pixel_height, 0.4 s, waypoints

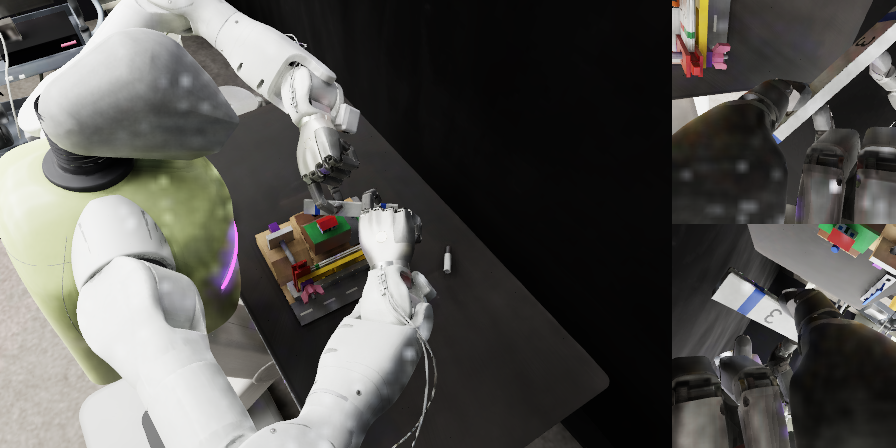R 78 692 542, 15 56 81, -1 82 -57, 41, tips -45 -67 202, -41 -116 200, -20 -74 103, 1 -77 96, 20 -84 87. L 6 709 580, 50 76 -41, -6 -44 -90, 8, tips -40 84 194, -39 100 194, -20 74 102, 0 76 96, 18 82 86. Camera 1023, 0 80 60, 100 0 0

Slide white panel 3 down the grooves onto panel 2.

R379218338500500500503t500500500i500500500 L340235216531466518492
